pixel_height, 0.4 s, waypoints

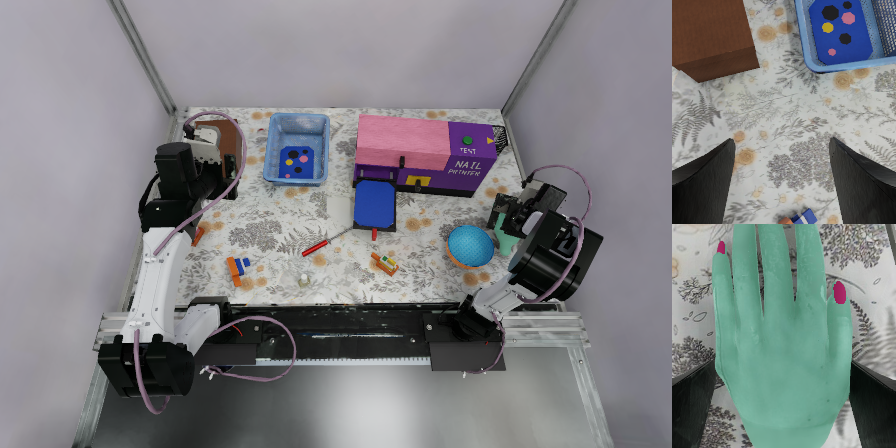R 520 919 489, 20 78 60, 95 0 -32, 92. L -254 698 493, 12 50 86, 99 0 -14, 70. Camera 940, 2 88 47, 100 -2 0

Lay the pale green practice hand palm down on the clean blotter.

R507225024501500499497 L221177241500500500501
